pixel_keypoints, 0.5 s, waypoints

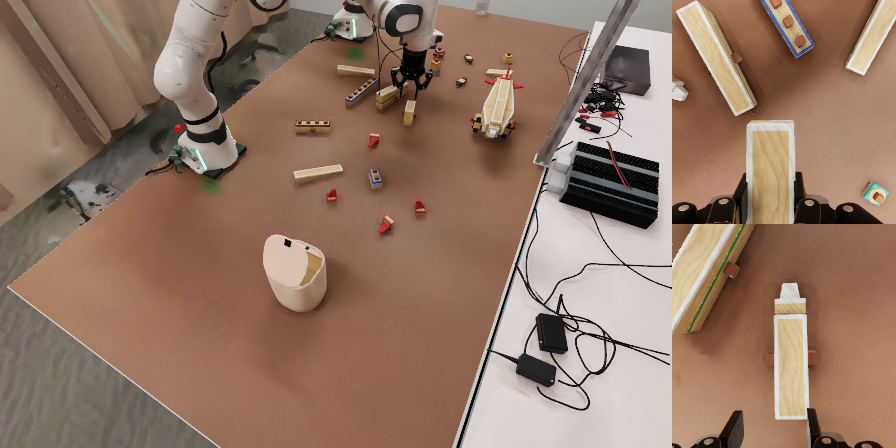R 255 -453 1284, 3 61 79, 97 17 -16, 48. L 279 -732 1355, 3 61 79, -33 -74 58, 32. Camera 848, -3 -62 -78

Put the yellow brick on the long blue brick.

R579266510563312509586315508 L579152502573203494576207507
